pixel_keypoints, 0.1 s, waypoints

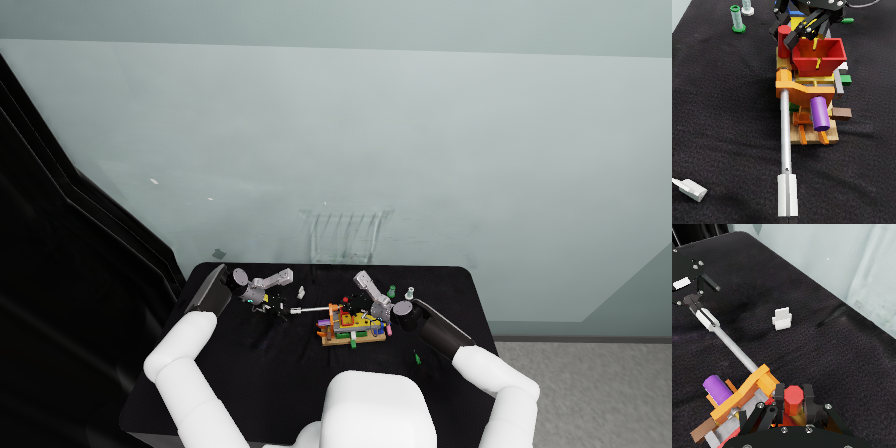R 36 275 1192, -70 -4 71, 61 -55 57, 16. L -176 316 1203, 59 52 62, 11 70 -70, 0. Camera 1197, 3 -70 -71

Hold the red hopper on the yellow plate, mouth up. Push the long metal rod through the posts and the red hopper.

R540624502512617505516612498 L433611501457633502457626501
